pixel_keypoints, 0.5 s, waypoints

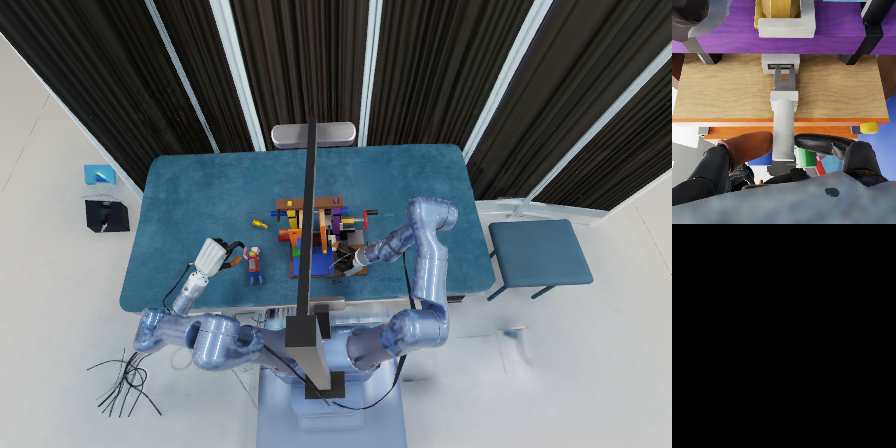R -9 77 1231, -77 -56 32, 2 48 88, 15, tips 4 103 106, -8 118 132, -13 79 74, -29 85 66, -47 88 59. L -308 93 1148, 75 -2 66, 35 -84 -42, 35, tips -2 100 116, 14 132 135, 23 76 91, 36 82 75, 55 87 71. Camera 1265, -1 -48 -88

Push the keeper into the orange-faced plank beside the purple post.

R524563497497530502498533491t500500500i500500500r500500500l500500500 L369547500408530498404555502t500501499i500500500r500500500
